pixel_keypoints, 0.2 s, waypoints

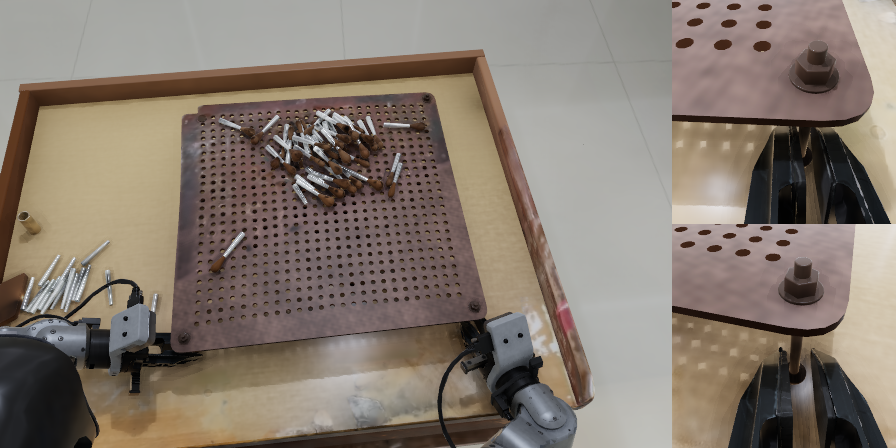R 184 135 820, -35 -56 75, 93 -31 20, 12. L -189 168 794, 90 11 42, 14 85 -51, 8. Camera 788, 0 -52 -86

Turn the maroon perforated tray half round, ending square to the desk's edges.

R692744494638642498657634495 L268697496363715494363693489
